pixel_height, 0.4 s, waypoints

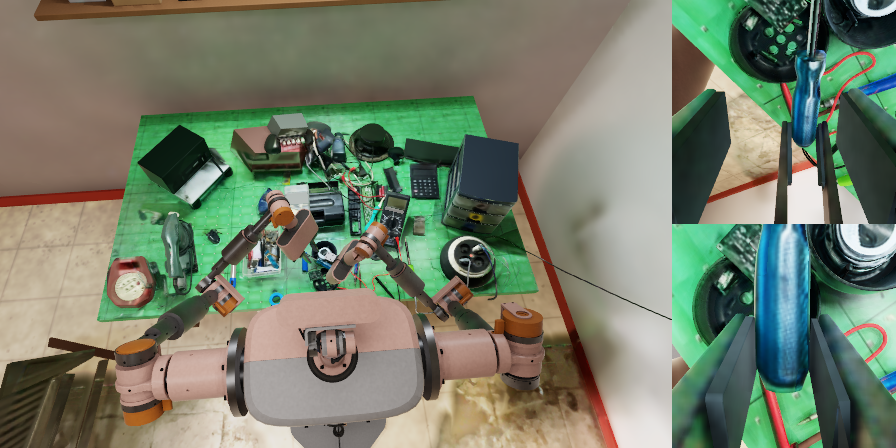R -12 1228 473, -29 94 18, 51 -1 86, 19. L -87 1171 500, 29 94 -18, 51 0 86, 40. Camera 1353, 0 88 47, 100 0 0

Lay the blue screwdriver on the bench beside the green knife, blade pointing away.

R333270124500500500481 L313255182500500500501
